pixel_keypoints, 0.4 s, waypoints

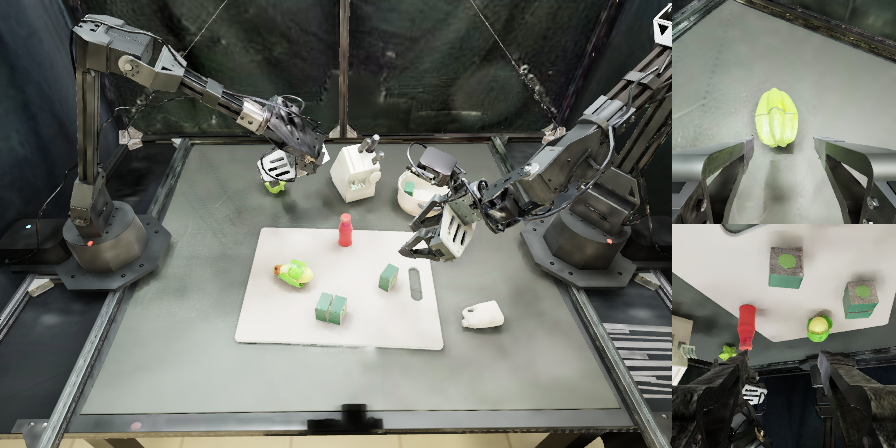R 123 25 671, -64 31 70, -42 62 -66, 54. L -121 -108 919, -36 12 93, 85 -37 38, 53. Camera 626, 0 -72 -70

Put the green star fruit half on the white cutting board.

R647464472573493442578547424 L457418542457428537427444534
